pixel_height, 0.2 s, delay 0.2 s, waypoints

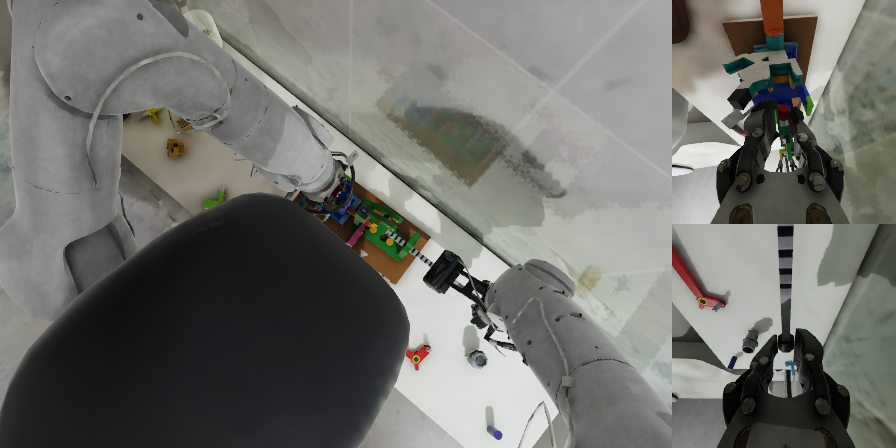R 269 897 16, 1 100 2, 62 -2 78, 22. L -1 878 223, 23 97 1, 61 -15 78, 15. Camera 994, 0 98 18, 100 0 0

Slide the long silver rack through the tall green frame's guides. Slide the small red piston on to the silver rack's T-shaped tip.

R466290097500499500478 L335192117500500500485
